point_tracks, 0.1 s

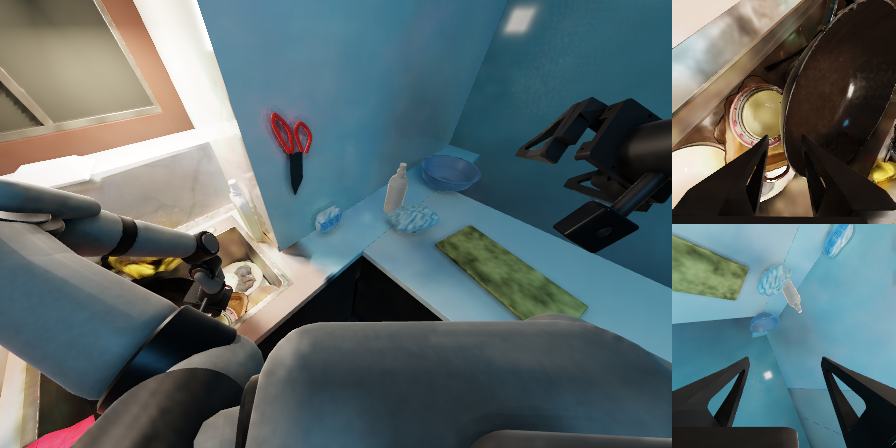R 312 -83 292, -2 -13 99, -87 -49 -8, 89. L -383 262 580, -48 78 40, -87 -35 -35, 39. Base. Camera 591, 0 -70 -72
0: (700.5, 145.0, 0.173)
1: (580.1, 185.3, 0.296)
2: (520.8, 147.2, 0.288)
10: (212.7, 287.7, 0.531)
11: (191.7, 312.9, 0.570)
12: (214.3, 316.8, 0.590)
base: (0.000, 0.000, 0.000)

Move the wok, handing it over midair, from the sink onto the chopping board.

10: (210.9, 292.8, 0.539)
11: (190.2, 317.4, 0.577)
12: (212.6, 321.2, 0.598)
